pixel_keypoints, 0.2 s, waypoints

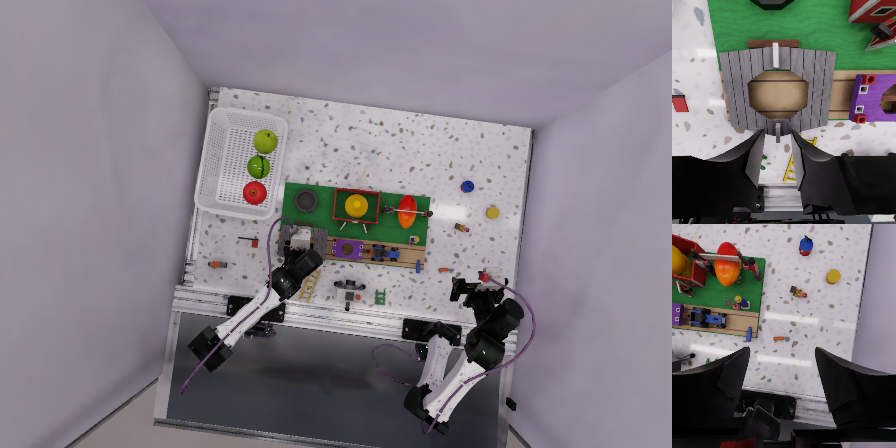R 386 160 1184, -1 -73 69, 100 -2 0, 84. L -118 105 1354, 5 -45 89, 99 10 0, 36. Camera 1429, -1 -4 -100

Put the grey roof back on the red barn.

R644638500617583500650582500 L461577501472548501458546501
